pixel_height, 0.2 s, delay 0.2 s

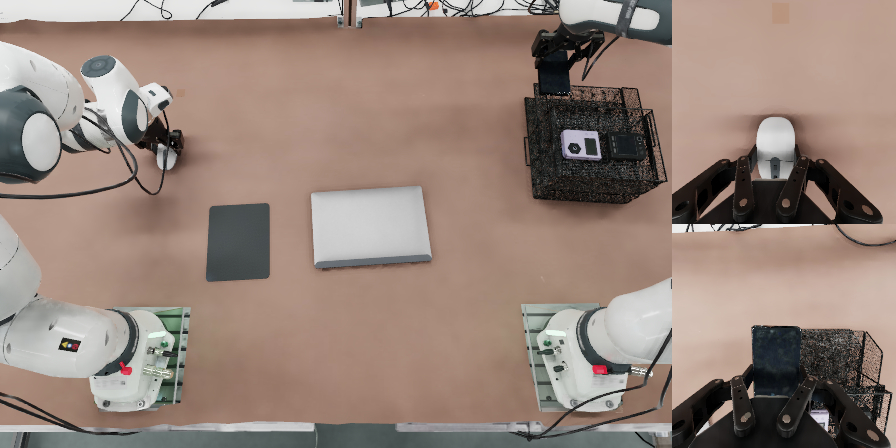R 530 820 696, 3 100 0, 100 -3 -9, 73. L -490 1010 566, 0 100 0, 100 0 0, 58. Camera 1022, -1 95 32, 100 1 0

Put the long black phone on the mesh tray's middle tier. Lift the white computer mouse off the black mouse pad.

R573060204500498504459 L168152014500500500459
